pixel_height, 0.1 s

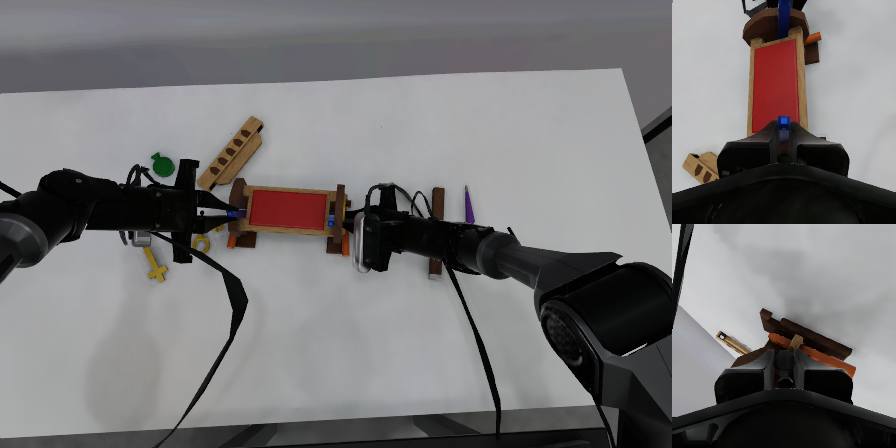R 28 726 246, -68 62 39, -7 48 -88, 18. L -168 630 225, 63 75 22, -8 35 -93, 9. Camera 774, 0 95 31, 100 0 0

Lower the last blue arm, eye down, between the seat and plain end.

R351219048503499498495 L228214144499500500491
